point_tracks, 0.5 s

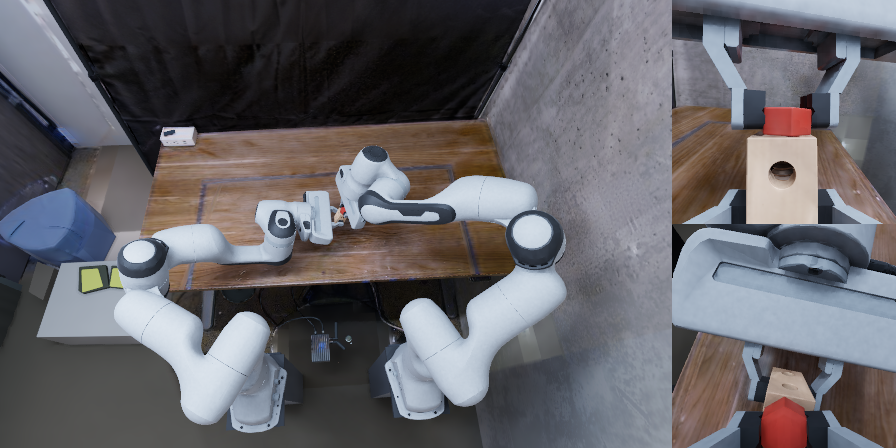R 30 -48 1188, -27 51 82, -28 -85 44, 22. L 13 -22 1231, 96 6 26, 8 85 -52, 29. Camera 1221, 0 -46 -89
0: (356.2, 188.8, 1.090)
1: (346.7, 215.1, 1.178)
2: (343.0, 204.7, 1.197)
10: (305.9, 215.4, 1.200)
11: (340.4, 223.8, 1.219)
12: (339.1, 212.0, 1.244)

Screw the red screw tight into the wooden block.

0: (354.9, 191.1, 1.099)
1: (342.1, 215.2, 1.188)
2: (345.0, 208.4, 1.206)
10: (306.3, 215.1, 1.198)
11: (340.7, 222.2, 1.219)
12: (339.7, 212.9, 1.239)
